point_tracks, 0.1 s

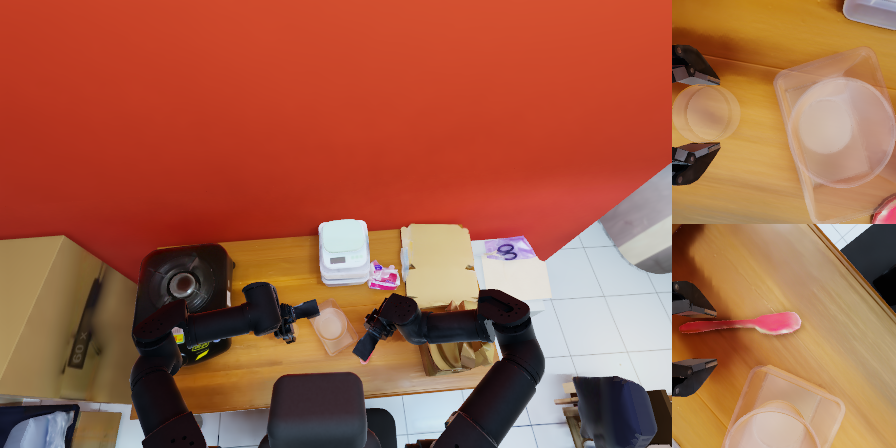R 131 350 1216, -4 45 89, -81 -54 24, 42. L -156 353 1238, 12 45 89, 28 84 -46, 57. Camera 1329, -1 -47 -88
0: (381.2, 322.7, 1.109)
1: (383.8, 336.1, 1.209)
2: (368.0, 324.7, 1.224)
10: (280.3, 321.8, 1.131)
11: (291.9, 340.8, 1.220)
12: (286.9, 318.4, 1.256)

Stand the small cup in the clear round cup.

0: (390.2, 318.9, 1.116)
1: (394.7, 333.6, 1.213)
2: (376.4, 321.6, 1.231)
10: (287.9, 317.4, 1.106)
11: (299.3, 336.3, 1.196)
12: (294.2, 314.2, 1.229)
